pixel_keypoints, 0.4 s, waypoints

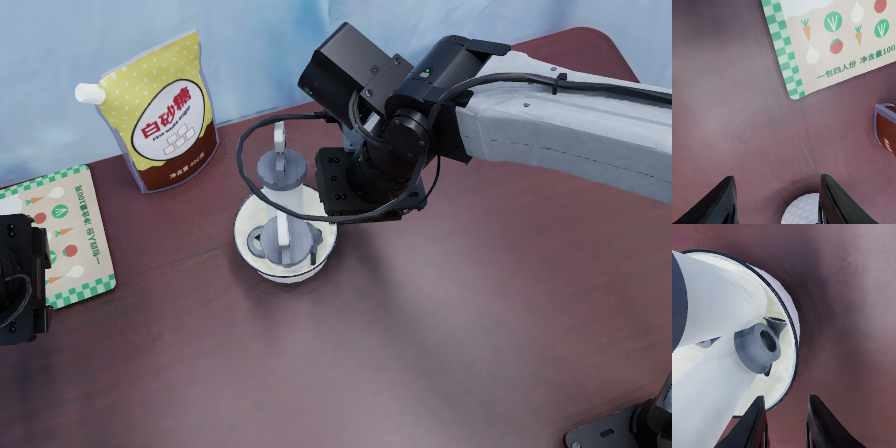R 9 -12 669, -31 37 87, 93 -5 36, 22. L -275 60 573, -2 18 98, -11 -98 18, 41. Camera 710, 0 -42 -91

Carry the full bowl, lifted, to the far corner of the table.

R547401510484461514521448518 L137578500203553499205642501
